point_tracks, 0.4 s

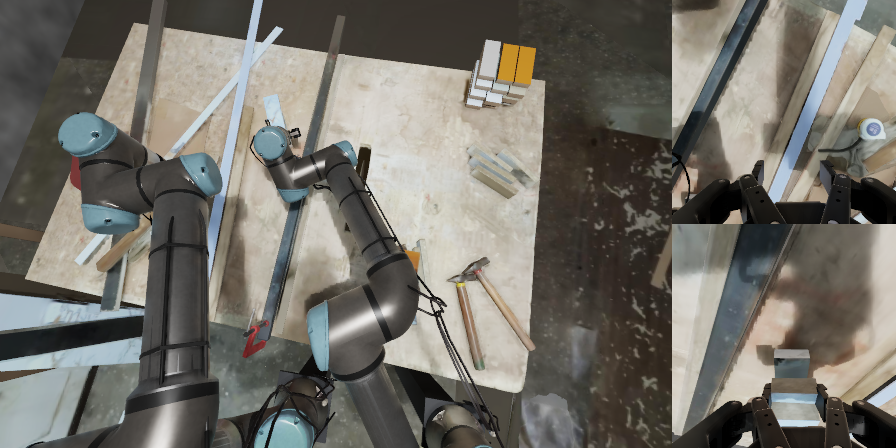R -185 -290 972, -10 -33 94, -96 30 0, 51. L -387 -82 773, 6 21 98, -96 30 0, 66. Camera 935, -7 -23 -97
0: (277.3, 139.2, 0.859)
1: (290.8, 134.0, 0.972)
2: (270.5, 140.4, 0.972)
10: (161.2, 176.8, 0.656)
11: (174.9, 198.0, 0.773)
12: (205.9, 188.5, 0.773)

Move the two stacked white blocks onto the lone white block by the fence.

0: (278.9, 142.5, 0.897)
1: (286.2, 139.0, 1.010)
2: (277.5, 141.7, 1.010)
10: (161.2, 176.6, 0.656)
11: (175.0, 197.9, 0.773)
12: (205.8, 188.4, 0.773)
